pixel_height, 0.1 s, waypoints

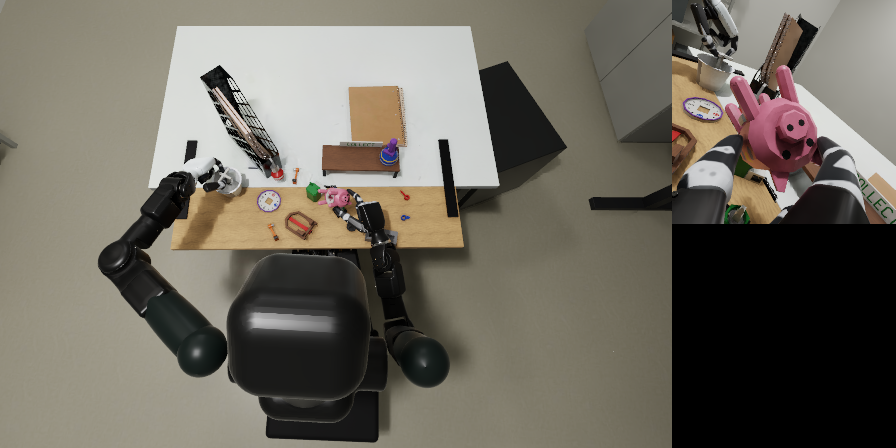R 34 964 413, -74 8 66, 54 -50 67, 55, tips 10 32 210, 16 100 204, -3 55 138, -25 64 135, -47 75 136. L -356 1029 517, 60 79 13, -24 2 97, 15, tips 8 59 193, 17 127 184, 25 88 133, 47 96 126, 69 107 120. Camera 1120, 1 95 32, 100 -1 0

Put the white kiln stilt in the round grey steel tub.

R343198156499501500455t500500500i500499500 L226178079500500500485t500500500i500500500
